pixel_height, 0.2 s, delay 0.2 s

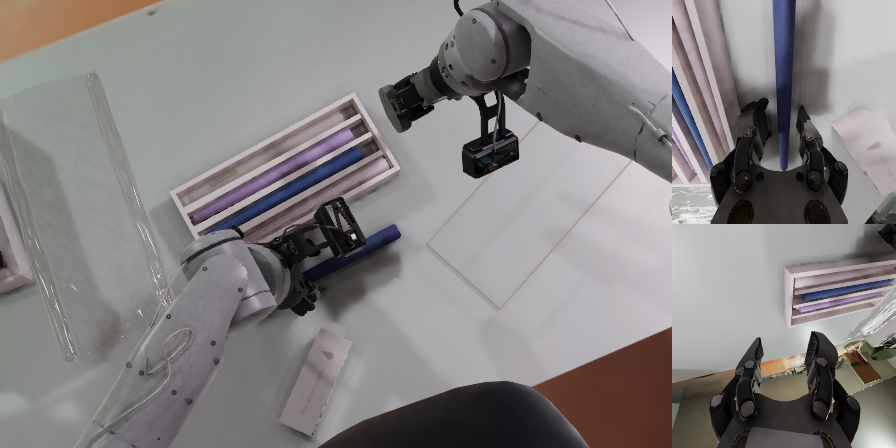R 94 1166 401, -34 94 1, -83 -30 -47, 61. L -36 1276 201, 34 92 18, 48 0 -88, 36. Camera 1288, 0 98 21, 100 0 0

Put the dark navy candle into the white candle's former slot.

R411104123500500500499 L309276012500500500464
